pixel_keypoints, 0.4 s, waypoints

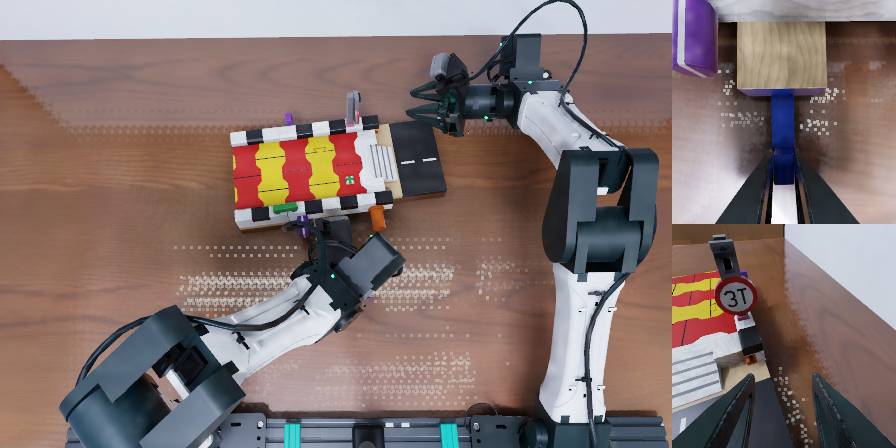R 139 -214 836, -90 -9 42, 24 -91 34, 40. L -2 73 797, -4 -15 99, 99 -12 2, 16. Camera 794, -2 -35 -93

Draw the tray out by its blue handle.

R647318500574340501581302499 L503604488509569490490573490
